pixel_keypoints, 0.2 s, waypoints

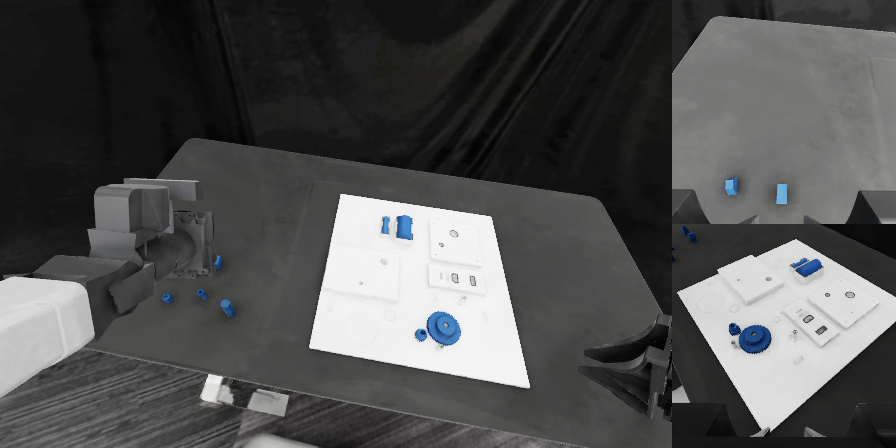R 367 202 414, -58 -12 80, 74 -50 46, 30. L -240 61 517, -5 -18 98, 100 3 5, 38. Camera 548, 5 -61 -79

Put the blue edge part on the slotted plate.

R877791499747728500759690499 L340591555387554542358554544
